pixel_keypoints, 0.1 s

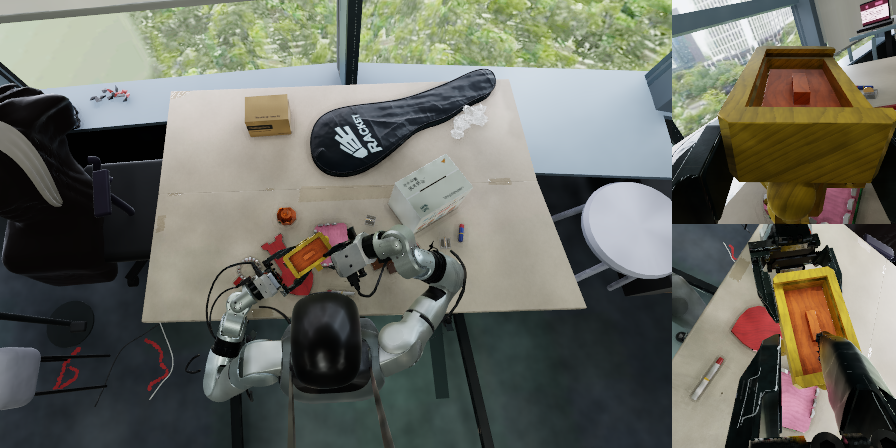R -12 79 807, -76 30 57, -41 -91 -7, 21. L -86 87 880, 82 -57 6, 57 82 6, 62. Camera 1039, 0 -33 -94

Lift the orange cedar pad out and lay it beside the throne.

R523524479489560495482539496 L422598499469565498459544501
